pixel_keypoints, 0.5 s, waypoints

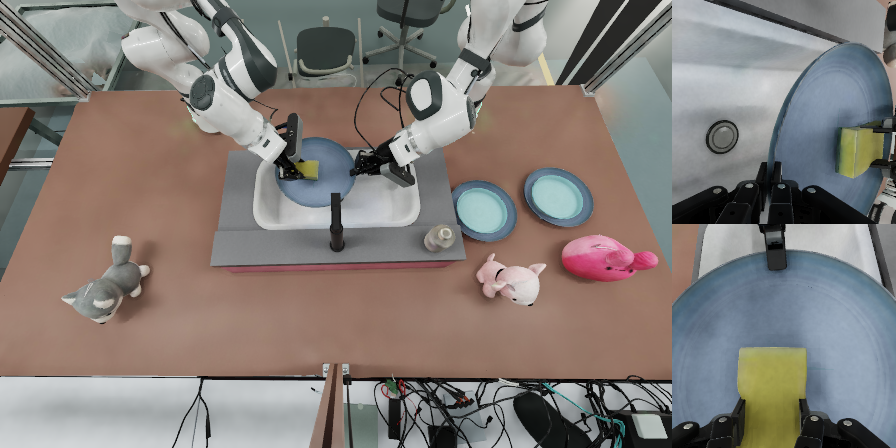R -106 -168 806, 45 26 85, -1 96 -29, 44. L 57 -162 817, -71 26 66, -71 -22 -67, 8. Camera 937, -2 -34 -94

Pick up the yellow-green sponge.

R444400522468421512467432526 L550399500516422504520425496
